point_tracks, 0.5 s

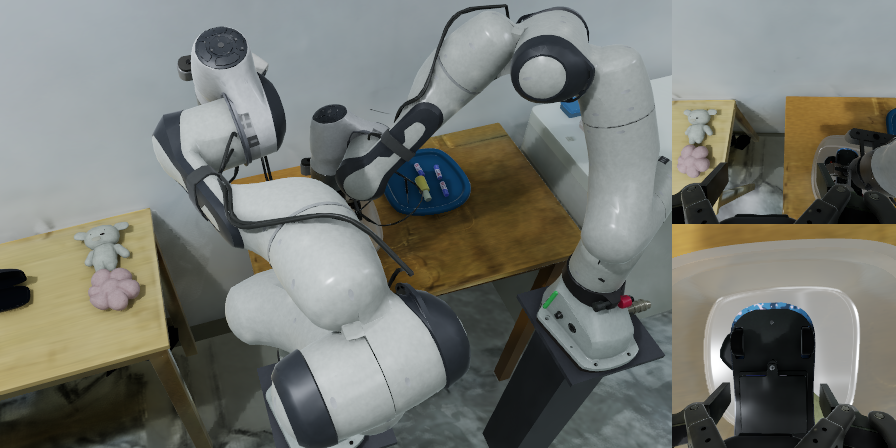R -14 24 1429, 1 69 72, 99 -11 10, 87. L -208 -164 1118, -15 19 97, 95 -25 19, 87. Camera 1164, 0 -64 -77
0: (329.3, 197.8, 1.342)
1: (308.1, 236.3, 1.423)
2: (351.9, 231.3, 1.434)
10: (223.6, 113.4, 1.001)
11: (253.5, 130.8, 1.128)
12: (197.6, 143.2, 1.107)

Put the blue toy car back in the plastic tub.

0: (330.0, 198.1, 1.343)
1: (308.8, 236.9, 1.424)
2: (352.9, 231.8, 1.434)
10: (223.6, 113.4, 1.001)
11: (253.6, 130.8, 1.128)
12: (197.4, 143.3, 1.107)
